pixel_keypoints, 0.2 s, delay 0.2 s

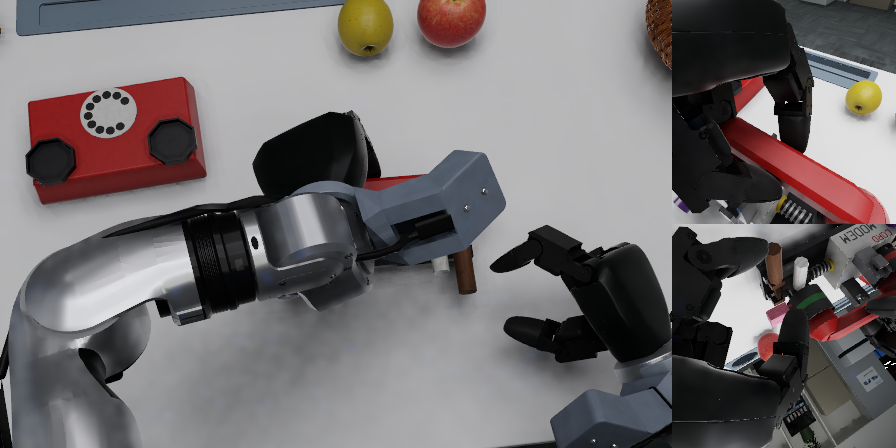R 149 60 709, -76 -2 66, -26 -91 -33, 46, tips 3 55 130, 1 110 124, -41 42 60. L 32 -26 704, 34 26 90, 10 94 -31, 23, tips 6 -68 119, 2 -105 125, -40 -49 61. Camera 776, 0 -34 -94

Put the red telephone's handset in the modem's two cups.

R812621500679657501664550499t500501500i500499500m500500500 L482376498538471501534429494t500500500m500500500
